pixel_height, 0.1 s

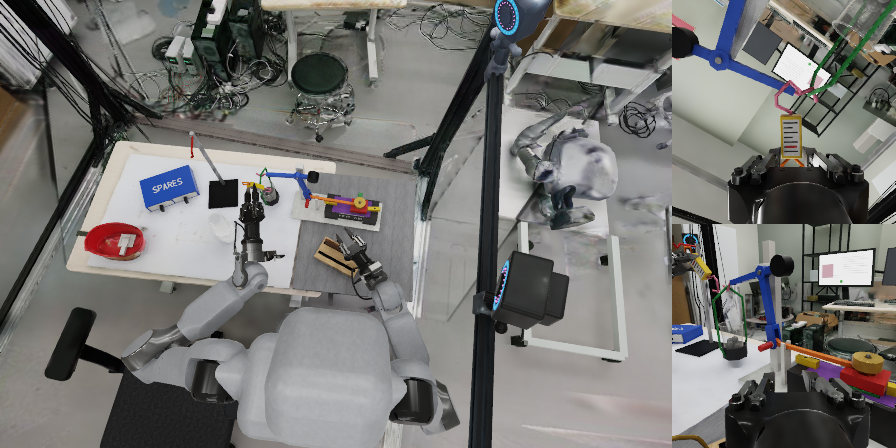R 30 1146 415, -52 21 83, 85 0 53, 34. L -265 993 510, -5 -23 97, -80 59 10, 26. Camera 1294, 1 93 36, 100 -1 0

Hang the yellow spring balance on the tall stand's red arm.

R340231148500500500501 L238185316517494514474
